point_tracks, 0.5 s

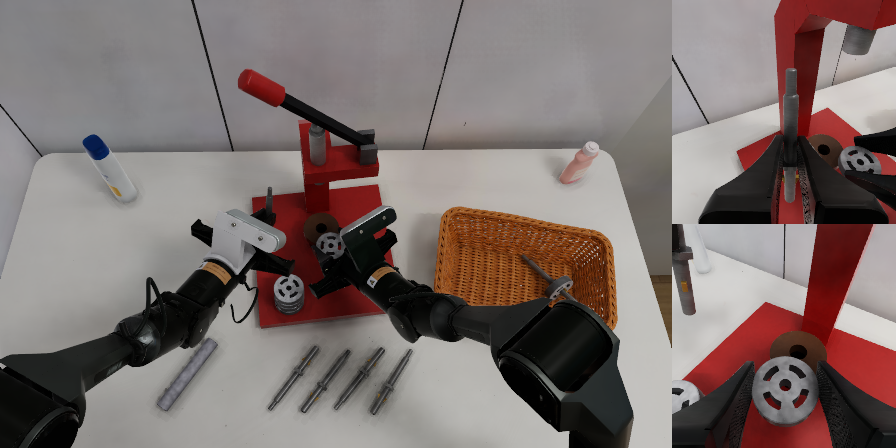R -9 33 913, -55 -41 73, 79 -53 30, 48. L -110 -8 843, 39 -59 70, 91 37 -19, 10. Camera 927, 0 -47 -88
0: (373.2, 277.8, 0.826)
1: (314.4, 254.6, 0.903)
2: (346.4, 232.7, 0.923)
10: (224.1, 268.9, 0.758)
11: (274.2, 222.5, 0.840)
12: (257.2, 215.4, 0.845)

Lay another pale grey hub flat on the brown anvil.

0: (361.4, 253.2, 0.851)
1: (315.9, 225.6, 0.935)
2: (327.6, 218.0, 0.943)
10: (229.8, 271.2, 0.770)
11: (277.5, 223.6, 0.850)
12: (266.5, 218.8, 0.854)
